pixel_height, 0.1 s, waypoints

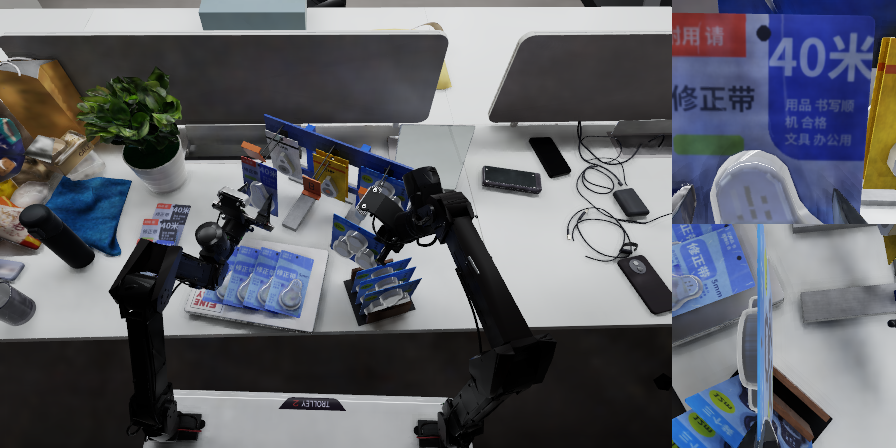R 100 757 449, -46 85 26, 52 2 86, 2. L -189 837 627, 42 -10 90, 91 0 -42, 69. Camera 987, 1 84 54, 100 -1 0

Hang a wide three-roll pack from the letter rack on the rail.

R378238231500500501498 L259193143498500501459
